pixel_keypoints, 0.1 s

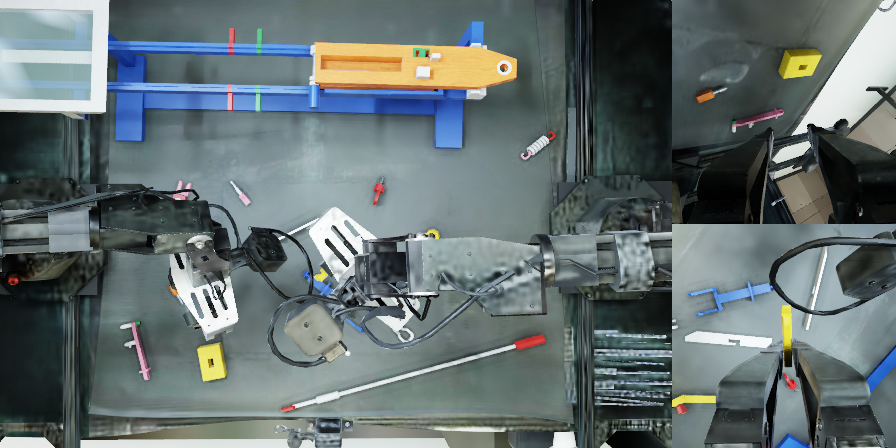R 1 57 637, -36 11 93, -64 -75 -16, 5. L -200 128 709, -19 58 80, 46 77 -44, 26. Camera 839, 0 -2 -100

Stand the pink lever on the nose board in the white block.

R541562500506575500496558501 L348594502354663511349623507
